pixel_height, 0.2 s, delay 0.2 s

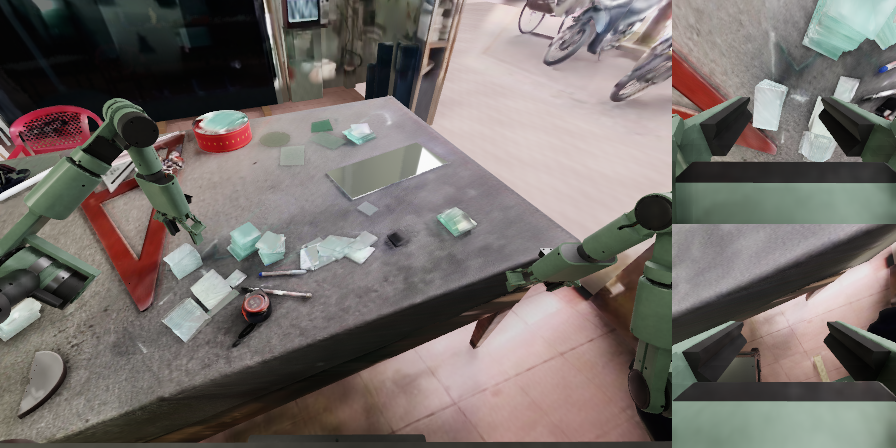R 458 596 391, 0 97 26, 100 0 -1, 75. L -397 562 527, 0 100 0, 91 0 -40, 68. Base. Camera 679, 0 70 71, 100 0 0

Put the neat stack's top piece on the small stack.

R528287083500500500500 L176245093499521501501 B500500501
